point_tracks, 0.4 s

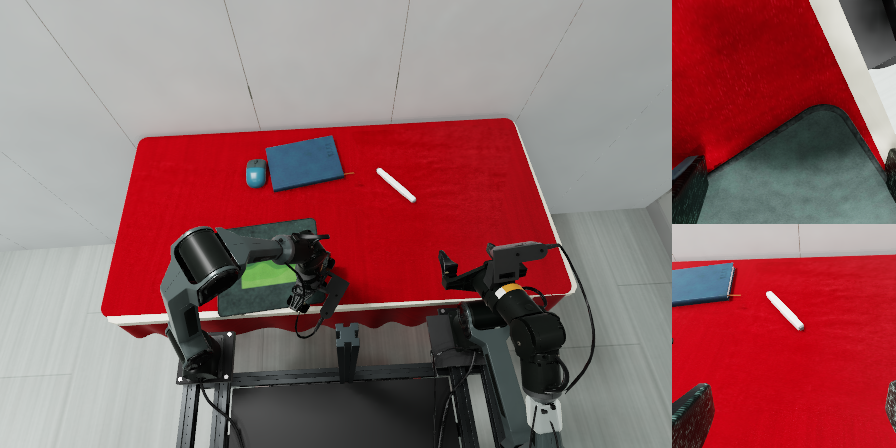R 269 60 806, -20 -54 82, 98 -13 15, 100. L -56 168 1015, 6 45 89, -49 79 -37, 100. Camera 992, -2 -46 -89
0: (498.6, 293.5, 0.708)
1: (439.7, 257.6, 0.798)
2: (494.3, 249.1, 0.815)
10: (308.8, 273.3, 0.908)
11: (302.3, 309.6, 0.993)
12: (325.8, 269.9, 1.037)

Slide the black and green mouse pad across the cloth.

10: (305.9, 271.9, 0.910)
11: (298.5, 308.0, 0.994)
12: (322.8, 268.8, 1.039)
